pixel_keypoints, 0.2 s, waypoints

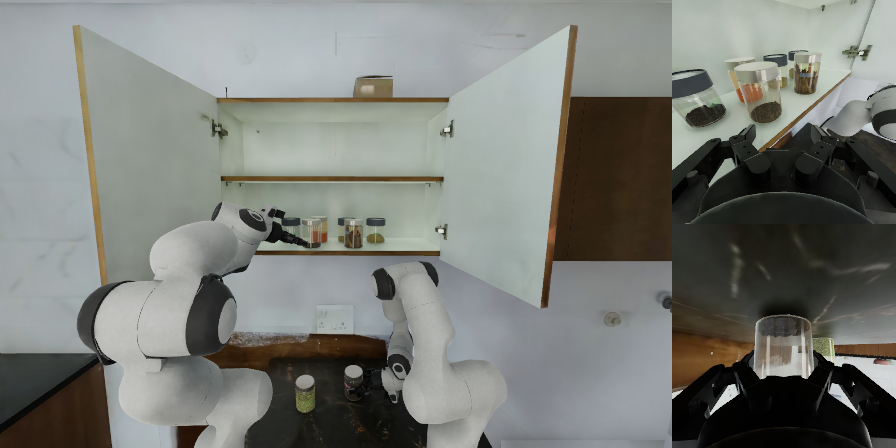R 74 699 1185, -85 35 39, -35 19 -92, 77. L -142 67 1032, 66 31 69, 68 16 -72, 85. Camera 919, 0 -99 -14

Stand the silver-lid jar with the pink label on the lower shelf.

R543705480520704469515720488 L435536454471556433457541457
